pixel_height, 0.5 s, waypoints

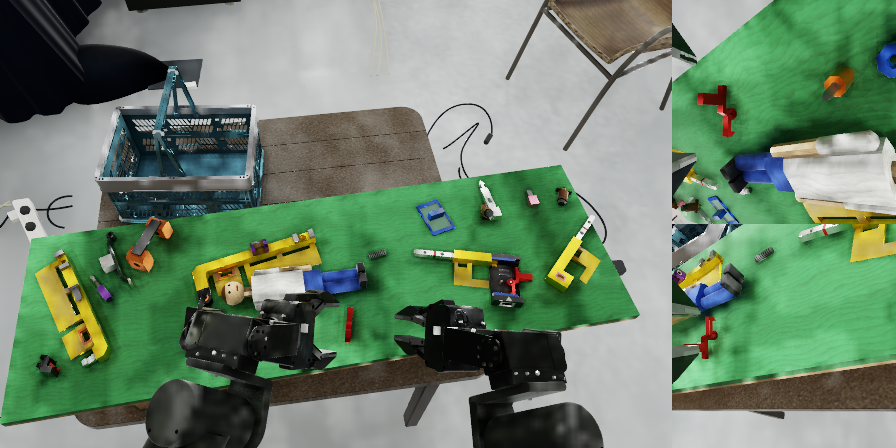R 102 703 286, -47 77 44, -8 46 -89, 23. L -12 720 292, 53 77 36, 7 -46 89, 63. Camera 937, 0 84 55, 100 0 0

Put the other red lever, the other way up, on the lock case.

R408328234500500500501 L329330208500501500461
